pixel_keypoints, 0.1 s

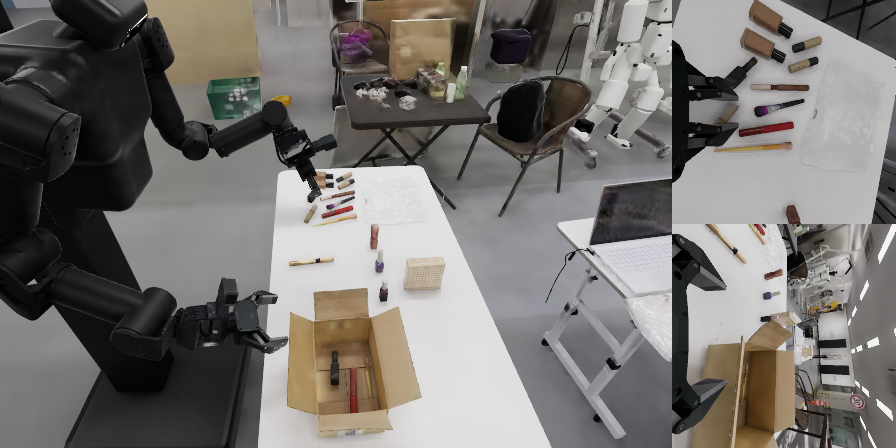R -111 217 895, 91 3 42, 30 67 -68, 107. L -69 -116 1335, 32 66 68, 31 61 -73, 31. Camera 860, 0 -77 -64

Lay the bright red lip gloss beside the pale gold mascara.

L471413493485460497481449491
